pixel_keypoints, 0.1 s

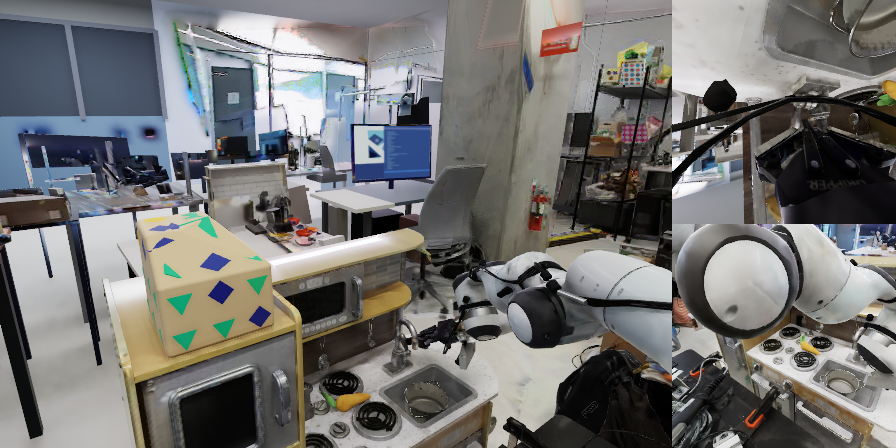R 240 379 1271, -76 38 52, -51 14 -85, 0. Camera 864, 0 -96 -27

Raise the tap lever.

R607661502575672499573674505
